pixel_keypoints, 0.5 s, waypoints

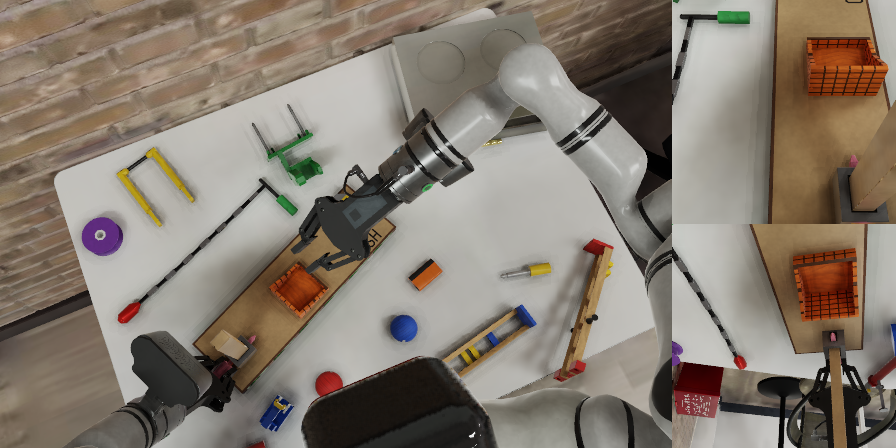R -33 38 783, -72 60 36, 59 79 -14, 23. L -163 211 928, 34 -13 93, 74 64 -19, 16. Camera 990, 0 -27 -96

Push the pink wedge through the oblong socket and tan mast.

R546457500462524501485570500 L342760501402731500377695502
